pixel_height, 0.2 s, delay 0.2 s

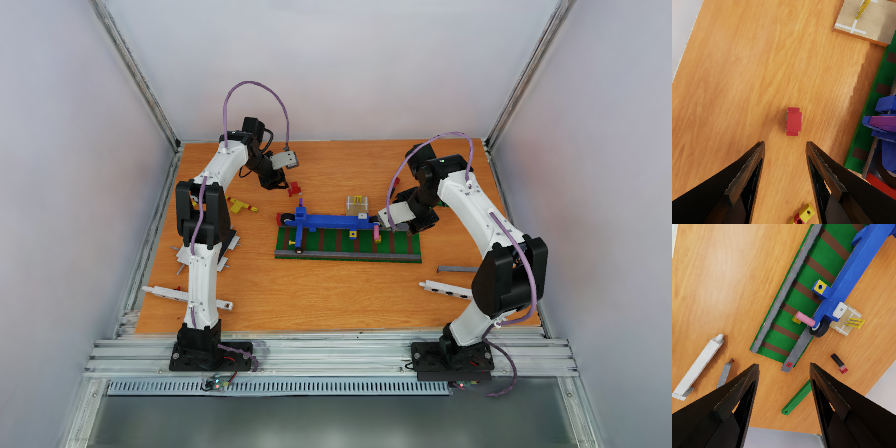R 182 775 476, -19 98 9, -45 -17 88, 52. L -168 868 692, 44 88 20, 32 6 -95, 43. Camera 944, 0 85 52, 100 0 0

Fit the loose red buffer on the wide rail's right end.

R428240154491491480500 L285182077496505497499
